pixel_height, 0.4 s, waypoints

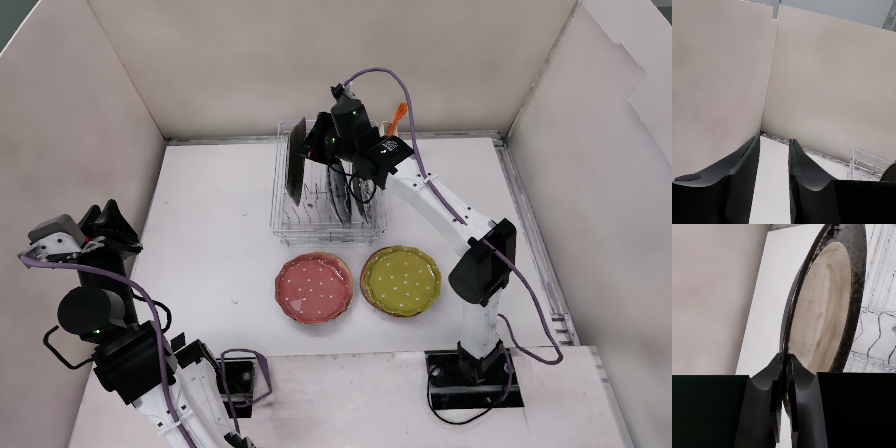R -78 643 584, -63 42 65, 72 64 27, 4. L -369 499 330, -36 -30 89, 93 -18 31, 23. Camera 968, 0 86 52, 100 1 0

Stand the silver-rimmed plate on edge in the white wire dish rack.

R304159279492501494496 L102209468500500500499
